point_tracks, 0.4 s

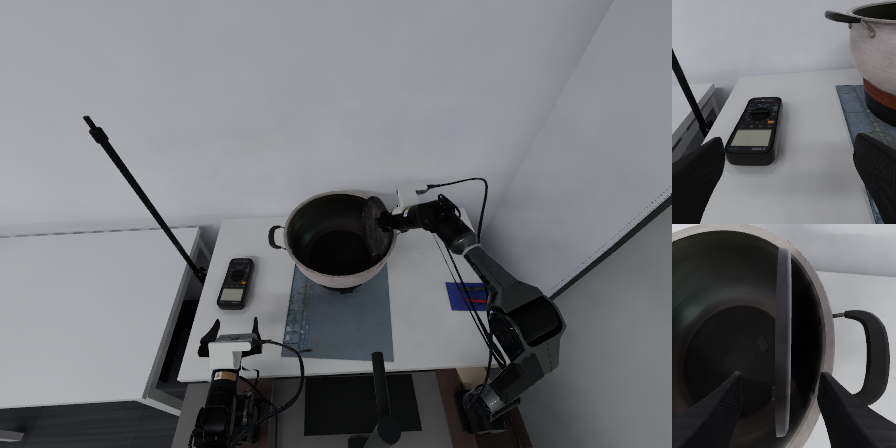R 152 -5 840, -28 8 96, 95 -8 29, 50. L -255 260 753, -8 -60 80, 100 -2 8, 88. Camera 891, -2 -65 -76
0: (411.2, 218.3, 0.725)
1: (377.9, 223.4, 0.829)
2: (400.1, 221.5, 0.850)
10: (226.3, 372.1, 0.658)
11: (258.0, 324.2, 0.758)
12: (214.9, 326.4, 0.749)

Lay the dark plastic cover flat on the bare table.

0: (406.9, 220.2, 0.745)
1: (375.3, 225.3, 0.850)
2: (396.8, 223.3, 0.870)
10: (226.3, 372.1, 0.658)
11: (258.1, 324.2, 0.758)
12: (214.9, 326.4, 0.749)
